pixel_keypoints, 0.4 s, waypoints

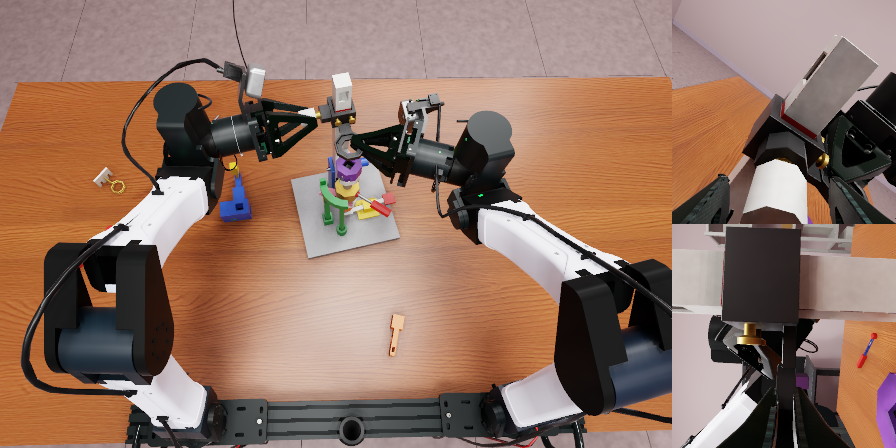R 35 -127 611, -96 -26 11, 2 35 94, 7. L -46 -165 616, 96 -25 11, 23 53 -82, 48. Camera 795, 1 -37 -93

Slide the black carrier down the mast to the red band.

R598406503523374510523384498 L392365502466320491468363510
